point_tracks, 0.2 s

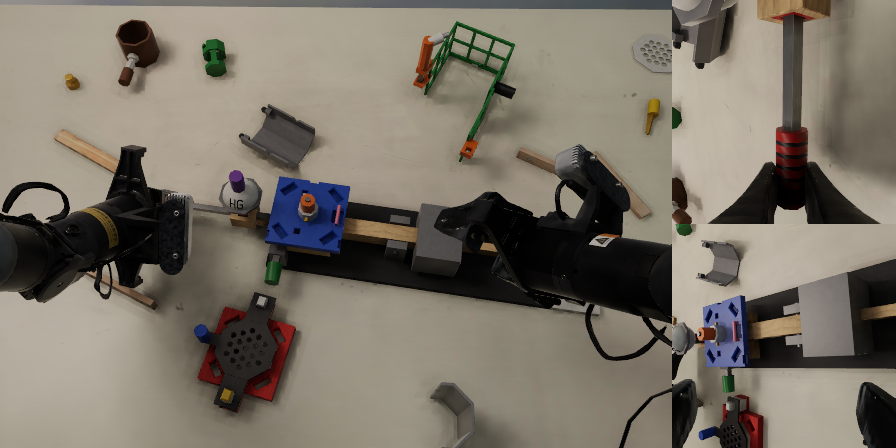R 141 18 604, -52 -13 84, 71 49 51, 90. L -210 -25 755, 29 -27 92, -12 94 31, 16. Camera 705, 1 -44 -90
0: (582.9, 264.4, 0.503)
1: (444.2, 214.9, 0.576)
2: (509.2, 267.7, 0.632)
10: (104.8, 230.8, 0.645)
11: (166.4, 217.7, 0.761)
12: (167.3, 190.1, 0.749)

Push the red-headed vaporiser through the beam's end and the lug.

0: (582.7, 264.4, 0.503)
1: (444.1, 214.9, 0.576)
2: (509.1, 267.6, 0.632)
10: (107.5, 231.6, 0.644)
11: (168.5, 217.6, 0.760)
12: (169.4, 191.7, 0.750)
